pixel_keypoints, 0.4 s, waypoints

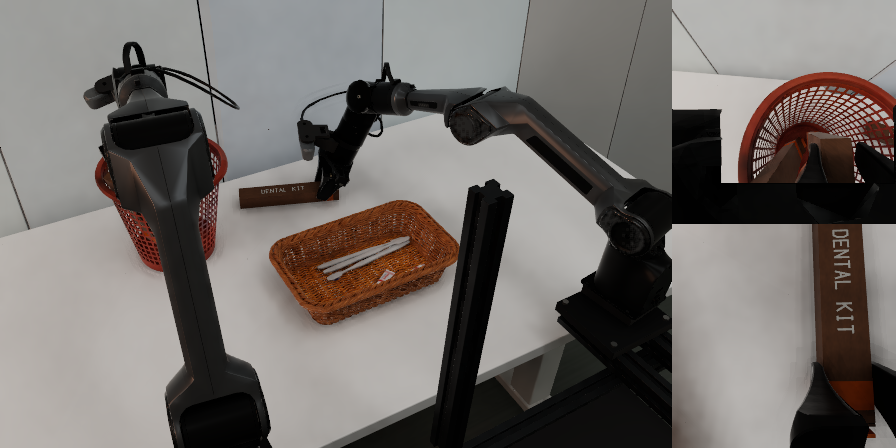R -28 -70 1357, -41 75 53, -14 -62 77, 35. L -302 -119 1120, -20 26 94, 83 -46 31, 34. Camera 829, 0 -77 -63

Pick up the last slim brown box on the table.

R520334463494423465490402463 L309338481334370485293398480
